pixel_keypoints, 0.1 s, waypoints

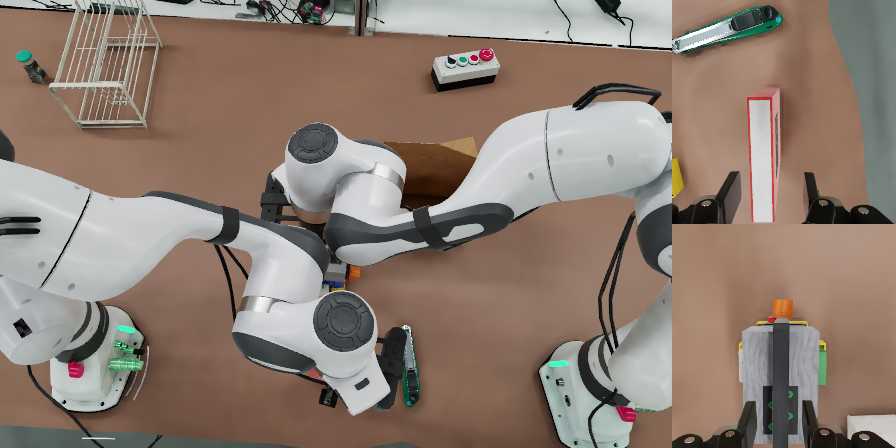R -33 39 991, -1 43 90, 9 -90 43, 36. L 1 261 871, -2 43 90, -25 87 -42, 48. Camera 1110, 1 -43 -90

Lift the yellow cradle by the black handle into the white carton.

R483490500482546501485512498 L501700499496745500505693498
